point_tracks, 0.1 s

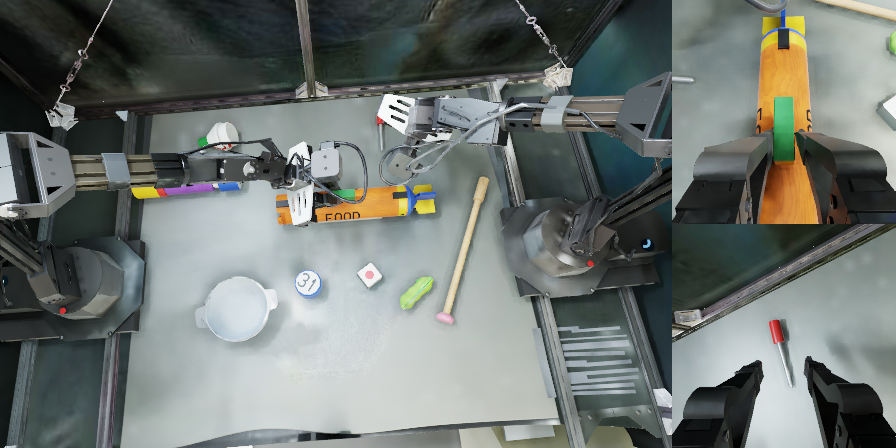R 134 -221 853, -19 -19 96, 91 33 25, 36. L 1 -57 804, 70 16 69, 7 95 -29, 16. Camera 835, -1 -32 -95
0: (421.8, 115.5, 0.738)
1: (387.7, 113.9, 0.846)
2: (410.7, 124.2, 0.860)
10: (289.2, 181.2, 0.721)
11: (337.2, 203.9, 0.798)
12: (336.0, 187.1, 0.809)

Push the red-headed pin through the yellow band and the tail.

0: (406.9, 99.5, 0.744)
1: (379.9, 106.3, 0.860)
2: (404.5, 113.9, 0.866)
10: (289.1, 181.2, 0.721)
11: (336.8, 200.1, 0.801)
12: (336.1, 190.7, 0.807)
